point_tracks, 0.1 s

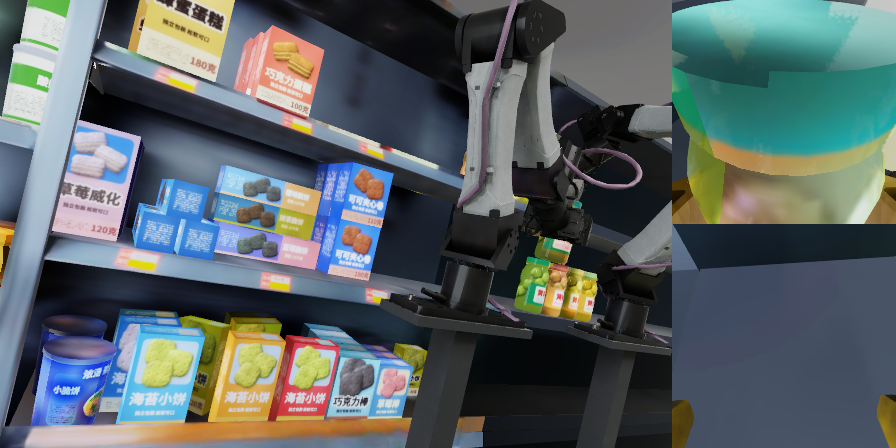R 511 -91 1029, -51 48 72, 86 23 46, 94. L 457 21 840, 52 38 76, 76 19 -62, 62. Camera 91, 23 -97 1
0: (583.3, 160.2, 0.943)
1: (523.7, 181.8, 1.003)
2: (552.4, 194.1, 1.055)
10: (550.5, 210.6, 0.749)
11: (580.0, 238.6, 0.815)
12: (536.2, 230.4, 0.866)

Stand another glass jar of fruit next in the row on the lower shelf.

0: (583.3, 160.2, 0.943)
1: (523.6, 181.8, 1.003)
2: (552.3, 194.1, 1.055)
10: (548.9, 219.8, 0.754)
11: (564.5, 237.4, 0.844)
12: (530.4, 231.6, 0.874)
